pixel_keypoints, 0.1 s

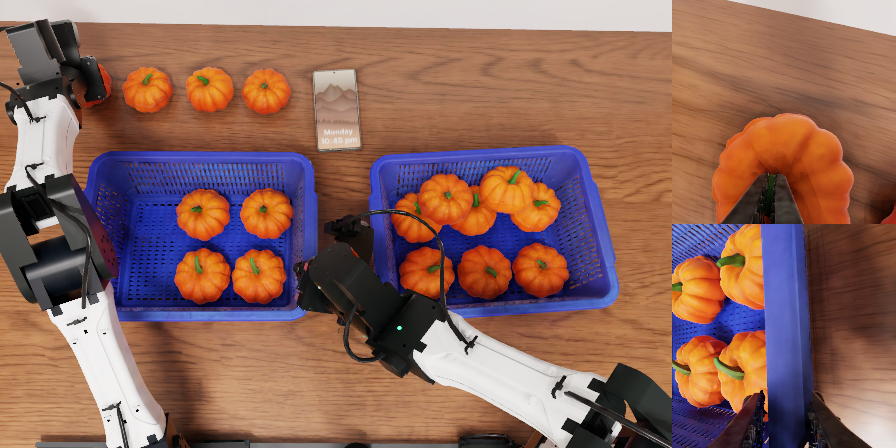R -40 67 824, -51 -24 83, 81 19 56, 17. L -440 -251 973, -24 -39 89, 96 -23 16, 5. Camera 896, 1 -35 -94

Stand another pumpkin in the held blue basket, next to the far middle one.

R519616506470574513481576501 L231305507250287507239290508
